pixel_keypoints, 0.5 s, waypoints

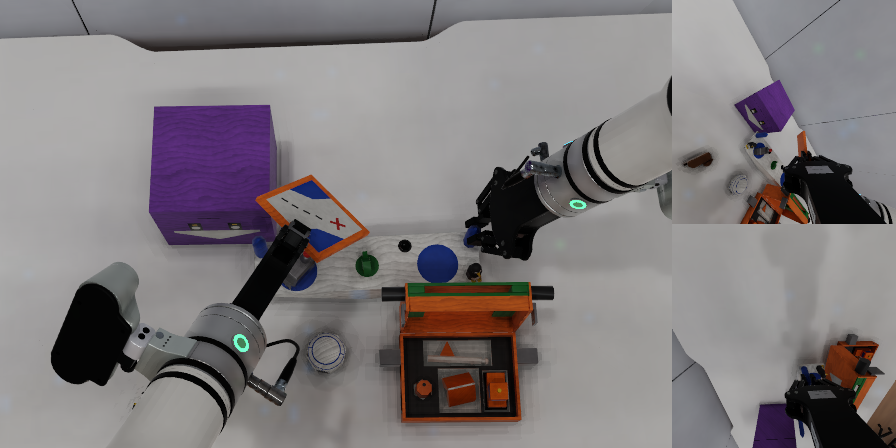R 141 7 896, -42 31 86, 5 95 -32, 13. L -34 9 785, 30 -51 81, 45 -67 -59, 5. Camera 931, 0 -31 -95

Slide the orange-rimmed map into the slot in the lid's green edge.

R716450500640497498642526502 L509525418575512451558535441
